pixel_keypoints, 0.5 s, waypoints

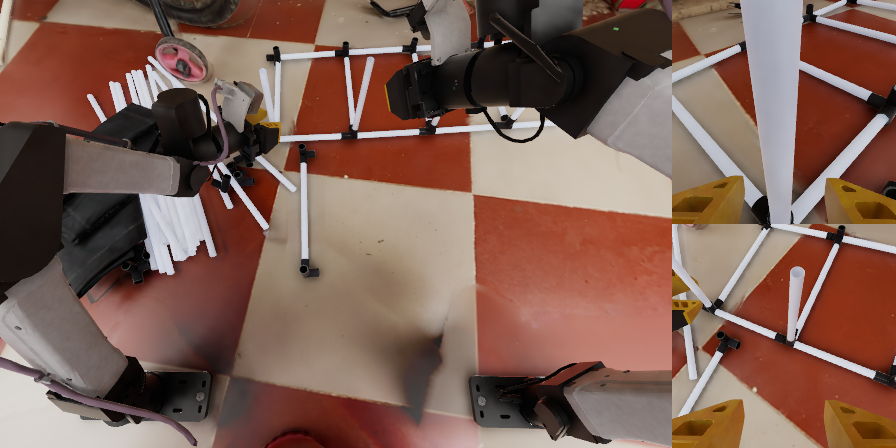R 106 -195 430, -39 -31 87, 88 -40 25, 39. L -138 -213 614, 64 -52 56, 73 64 -24, 39. Camera 558, -2 -39 -92

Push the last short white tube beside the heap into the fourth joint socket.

R638286500555309499590290502 L349383380420360390397330394
